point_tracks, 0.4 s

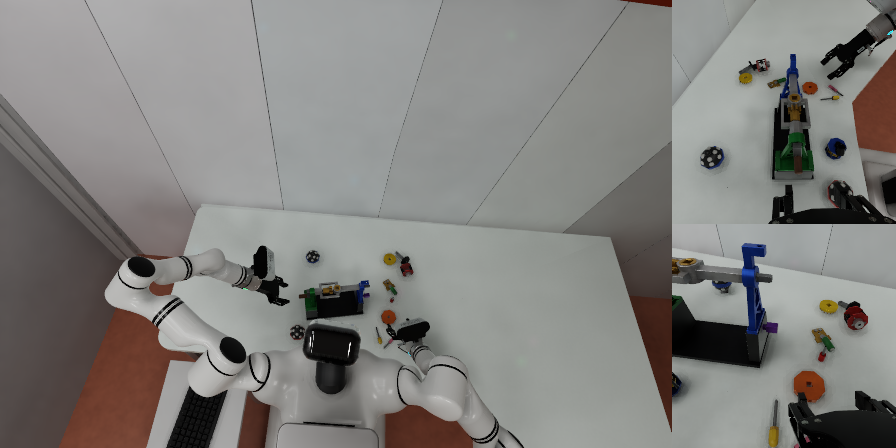R 215 344 1369, -18 -19 97, 96 -24 13, 62. L -166 221 1287, 53 37 77, 13 86 -50, 49. Camera 1423, 3 -51 -86
0: (412.0, 341.8, 1.253)
1: (388.0, 328.4, 1.363)
2: (410.6, 321.9, 1.374)
10: (258.9, 283.4, 1.195)
11: (284.9, 303.3, 1.270)
12: (283.4, 283.0, 1.304)

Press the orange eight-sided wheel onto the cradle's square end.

0: (407.7, 343.7, 1.268)
1: (384.1, 328.7, 1.377)
2: (406.8, 323.3, 1.389)
10: (258.9, 283.5, 1.195)
11: (284.9, 303.4, 1.269)
12: (283.5, 282.9, 1.304)
